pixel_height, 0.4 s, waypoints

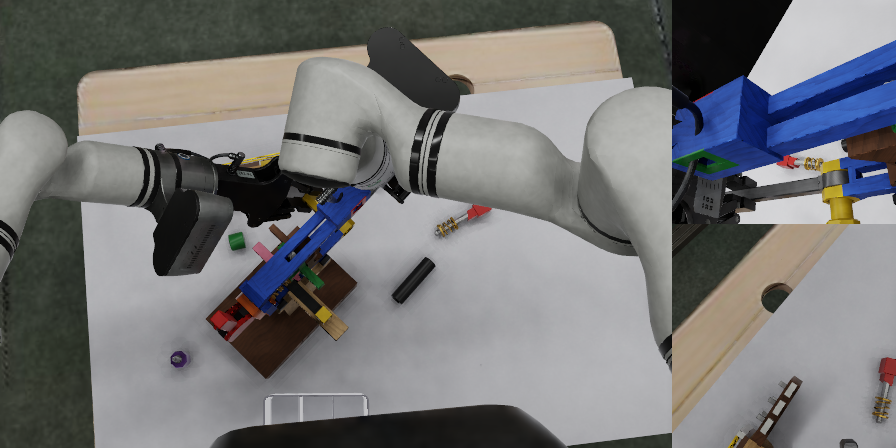R 58 827 222, 20 96 18, 72 -2 -69, 9. L -34 845 197, 75 66 7, -52 64 -57, 20. Camera 1018, 0 98 19, 100 0 0

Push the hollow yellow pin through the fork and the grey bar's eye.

R387172191500500500491 L312203173500500500480
